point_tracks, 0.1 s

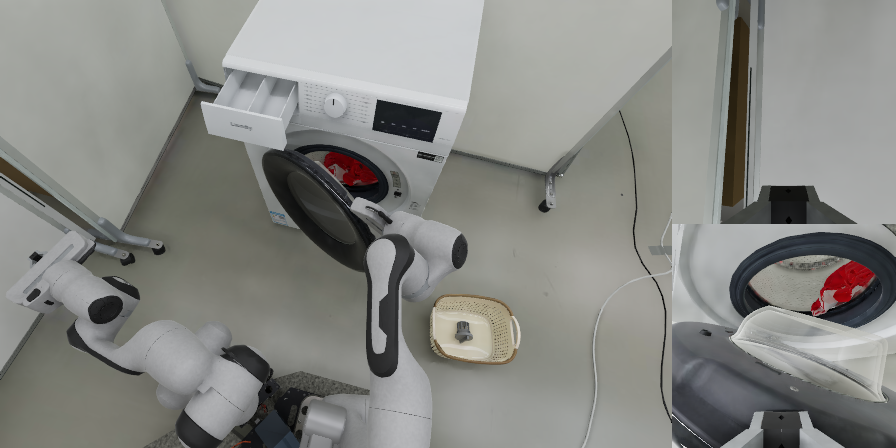R 74 -16 913, -62 -25 74, 61 44 66, 0. L -754 83 887, -85 -39 35, -51 77 -39, 0. Camera 1444, 0 -45 -89
0: (399.2, 230.2, 0.824)
1: (362.2, 216.1, 0.907)
2: (366.5, 219.6, 0.920)
10: (64.4, 278.1, 0.845)
11: (33.1, 260.3, 0.883)
12: (39.8, 253.9, 0.891)

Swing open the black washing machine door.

0: (387.2, 246.3, 0.812)
1: (350.4, 232.8, 0.896)
2: (355.2, 235.9, 0.909)
